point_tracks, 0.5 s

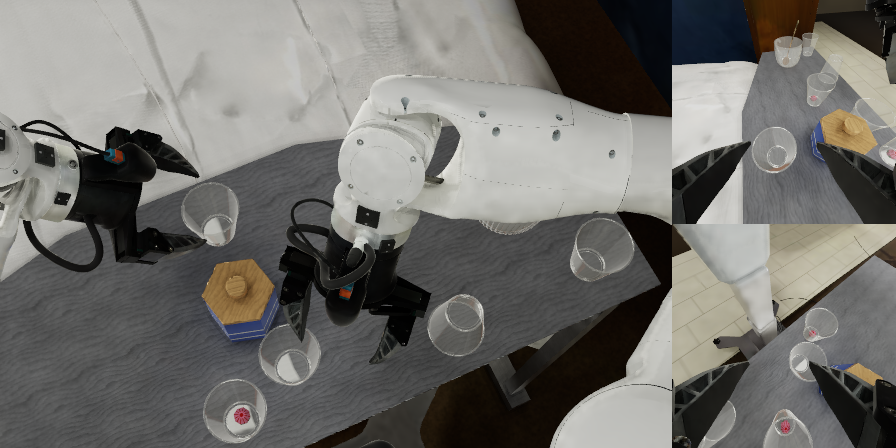R 7 120 858, -17 77 61, -95 -30 11, 81. L -166 -19 932, 70 16 70, 16 92 -37, 81. Camera 967, 0 -37 -93
0: (364.3, 253.0, 0.785)
1: (388.7, 354.0, 0.853)
2: (297.0, 323.8, 0.864)
10: (94.6, 187.3, 0.848)
11: (193.9, 248.5, 0.914)
12: (185.8, 168.0, 0.951)

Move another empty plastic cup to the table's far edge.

0: (310.3, 265.4, 0.774)
1: (352.9, 344.4, 0.861)
2: (258.3, 328.5, 0.866)
10: (76.5, 249.7, 0.798)
11: (183.0, 310.1, 0.864)
12: (174.8, 221.9, 0.901)
